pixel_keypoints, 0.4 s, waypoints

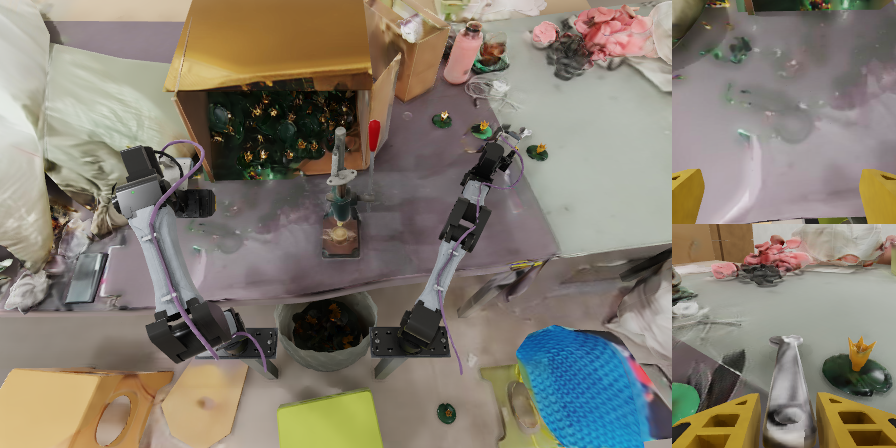R 595 -273 1229, 71 -59 39, 71 62 -34, 24. L -345 -49 845, -2 -4 100, 100 -1 2, 75. Camera 1002, 1 -49 -87

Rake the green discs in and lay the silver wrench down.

R655412500673386495678391501 L333467500377469500334469500
